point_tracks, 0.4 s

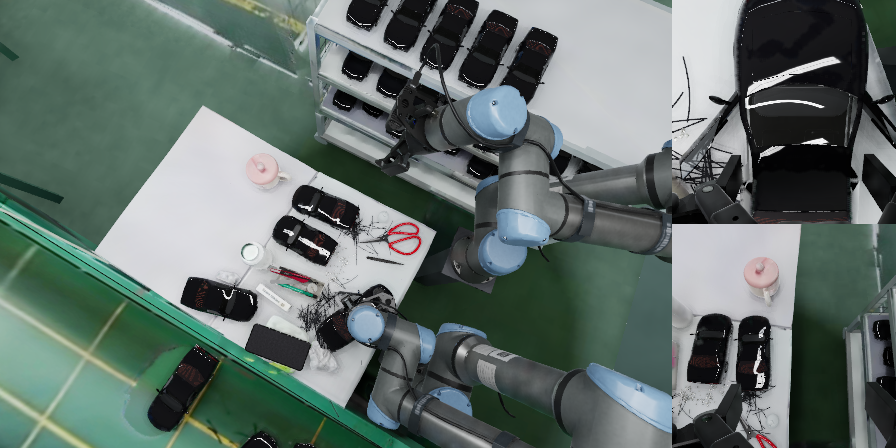R 110 -171 844, -44 -2 90, 41 -89 18, 88. L 61 273 1128, 0 19 98, 56 81 -15, 87. Camera 1212, 0 -19 -98
0: (422.0, 135.4, 0.736)
1: (376.9, 166.8, 0.834)
2: (396.3, 124.5, 0.853)
10: (359.8, 320.2, 1.010)
11: (367.8, 333.7, 1.120)
12: (346.7, 302.5, 1.136)

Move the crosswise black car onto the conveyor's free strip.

10: (359.9, 320.2, 1.011)
11: (363.6, 327.5, 1.124)
12: (350.9, 308.6, 1.134)
